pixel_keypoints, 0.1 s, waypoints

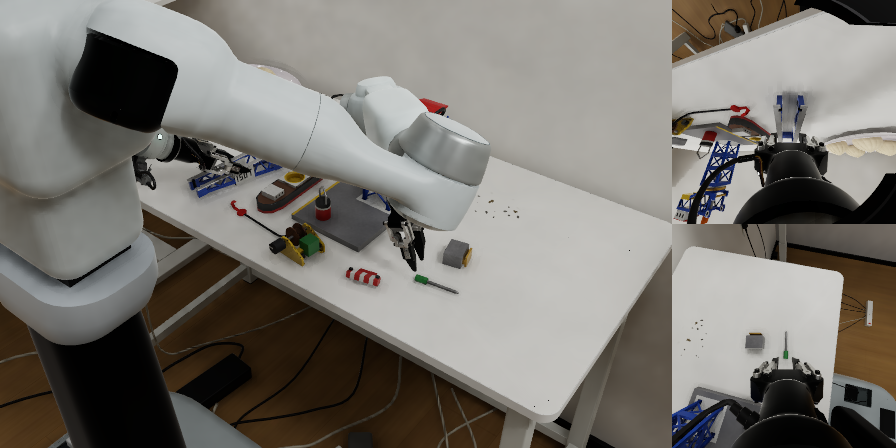R 141 64 1345, 26 83 49, -45 55 -70, 32. L -200 -123 1606, 67 15 72, -58 -50 64, 49. Camera 919, 0 -79 -61

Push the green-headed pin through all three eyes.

R568484508588556509576584506 L358392500401408491408416509
